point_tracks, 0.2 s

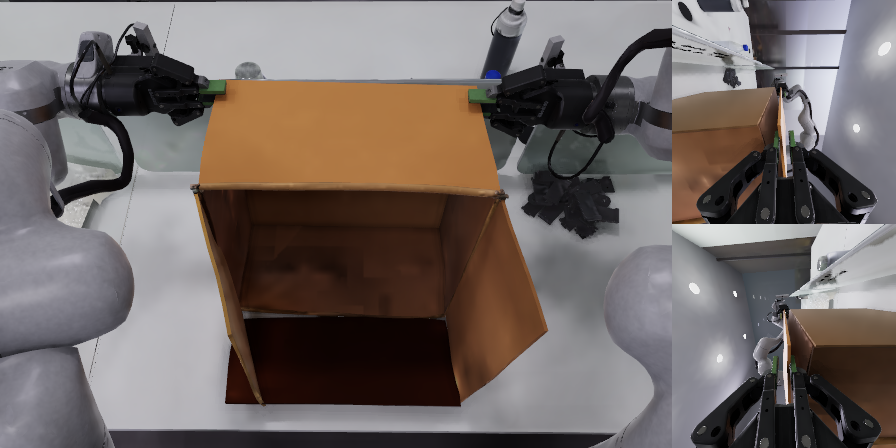R 212 -185 817, -100 -3 1, -1 50 86, 21. L -180 -202 826, 100 2 -2, -1 -50 -87, 18. Camera 1067, -1 -48 -88
0: (554.5, 104.5, 0.817)
1: (478.7, 92.5, 0.800)
2: (472.3, 111.4, 0.835)
10: (141.6, 91.6, 0.829)
11: (216.4, 83.6, 0.810)
12: (221.3, 101.2, 0.843)

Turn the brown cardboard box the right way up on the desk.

0: (553.7, 104.3, 0.817)
1: (476.3, 97.7, 0.809)
2: (473.2, 106.8, 0.826)
10: (143.6, 96.2, 0.825)
11: (220.4, 93.6, 0.815)
12: (222.7, 102.7, 0.832)
